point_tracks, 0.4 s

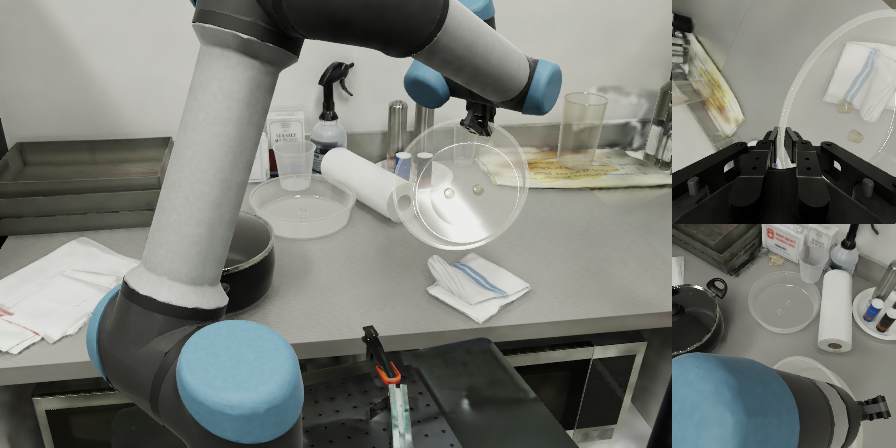R 283 -183 1214, 29 54 80, -54 77 -33, 8. Camera 734, 0 -88 -47
0: (479.6, 81.3, 1.118)
1: (490.0, 121.2, 1.218)
2: (483.0, 132.0, 1.209)

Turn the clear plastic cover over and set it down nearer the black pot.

0: (464.2, 101.3, 1.190)
1: (466.7, 148.3, 1.281)
2: (461.4, 154.1, 1.271)
